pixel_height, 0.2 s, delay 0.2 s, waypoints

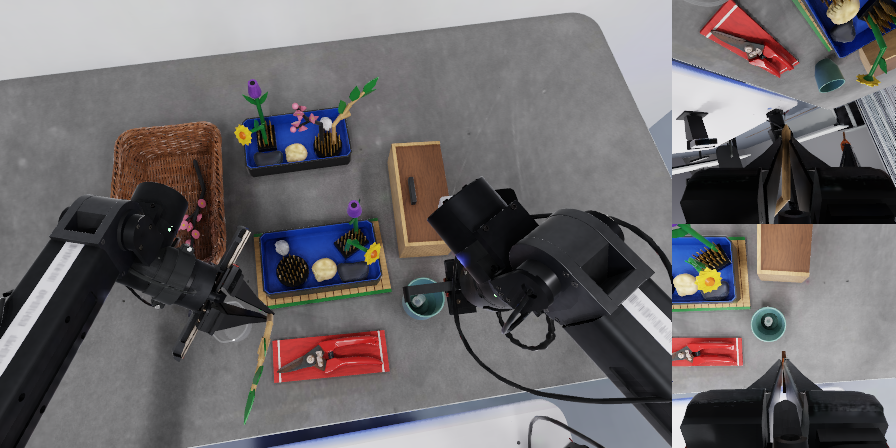R 163 533 118, 3 99 16, 99 -5 11, 2. L -89 557 91, 77 59 -24, 46 -25 85, 7. Camera 743, 0 93 36, 100 0 0

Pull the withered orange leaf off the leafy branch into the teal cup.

R438297131492498498498 L293310187526519492493
